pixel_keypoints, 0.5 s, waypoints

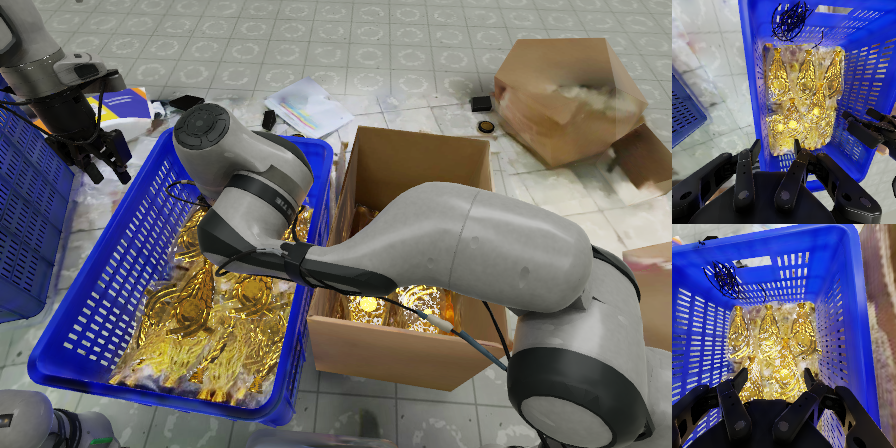R -184 -4 771, -7 32 95, 98 21 0, 89. L -423 -86 700, 13 72 69, 97 4 -22, 59. Camera 1032, 0 -56 -83

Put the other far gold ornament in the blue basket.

R401464504387489503435504503 L238346500294433501261432499
